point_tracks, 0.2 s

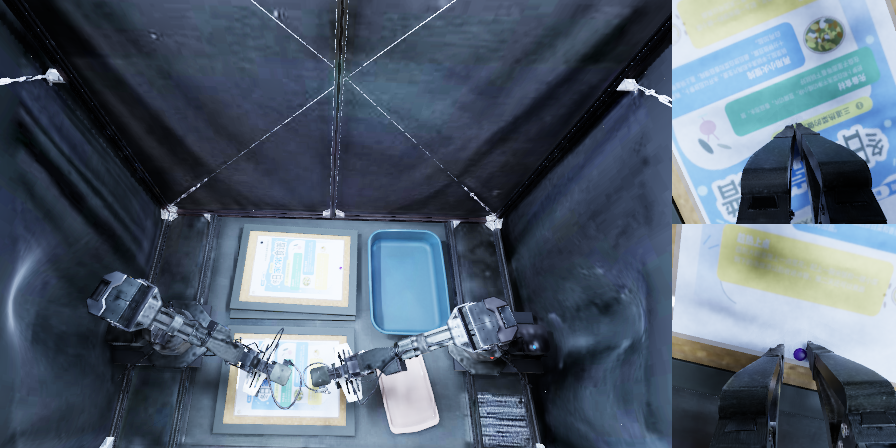R 0 458 1128, -35 49 80, -24 -87 43, 16. L -175 447 1126, 39 55 74, -35 83 -43, 0. Camera 1238, 3 -44 -90
0: (351.7, 370.9, 1.033)
1: (337.5, 384.7, 1.121)
2: (334.6, 371.9, 1.136)
10: (254.8, 363.6, 1.037)
11: (275.4, 378.0, 1.122)
12: (278.2, 371.3, 1.130)

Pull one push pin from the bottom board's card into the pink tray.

0: (353.0, 369.6, 1.042)
1: (339.4, 381.5, 1.133)
2: (337.1, 371.8, 1.145)
10: (253.2, 362.7, 1.042)
11: (273.2, 376.8, 1.129)
12: (276.0, 370.0, 1.137)
